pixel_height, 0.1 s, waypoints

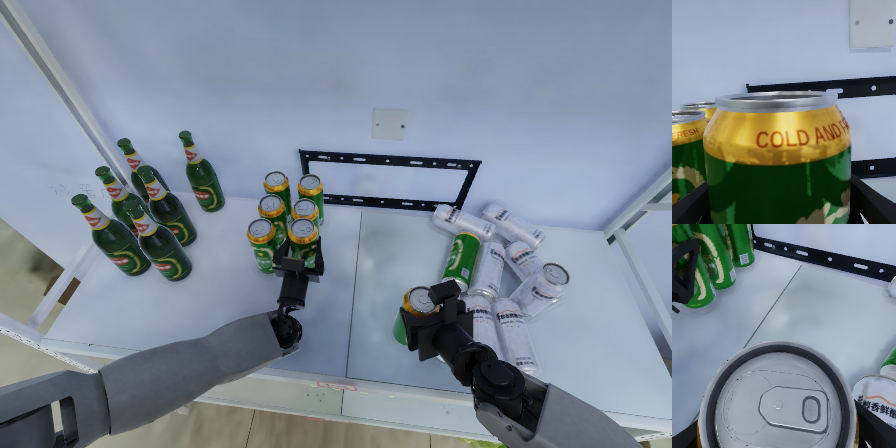R 163 599 266, -28 51 82, 95 1 32, 66. L -72 635 452, 16 -26 95, 99 4 -15, 67. Base. Head 8 52. Camera 767, 0 79 62, 100 0 0

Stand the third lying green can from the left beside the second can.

R420307168500500501459 L303242117498502500459 B500500500 E500500
